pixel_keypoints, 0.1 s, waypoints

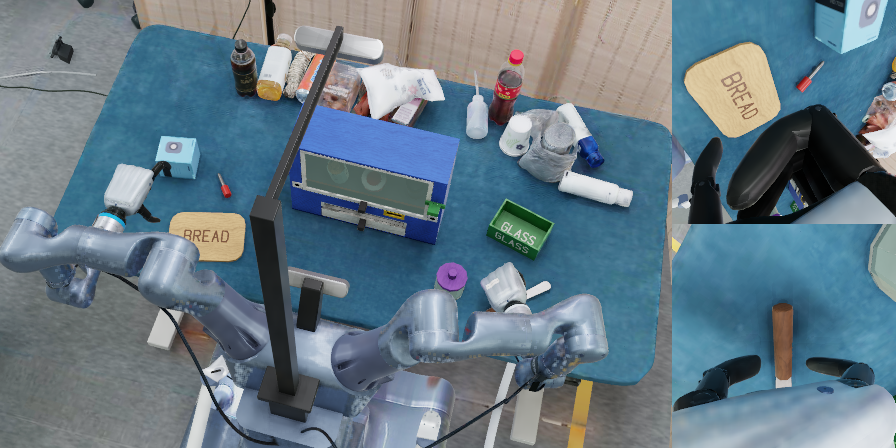R 370 171 1918, 21 38 90, -45 -78 44, 39, tips -3 92 123, -15 124 147, -20 78 90, -37 80 83, -54 81 72. L -376 -64 1887, 52 12 84, 21 -98 1, 104, tips 5 67 146, 16 159 150, 19 79 82, 36 83 73, 54 83 67. Camera 1787, 0 -49 -87

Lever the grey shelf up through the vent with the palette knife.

R665594505673634505660605504
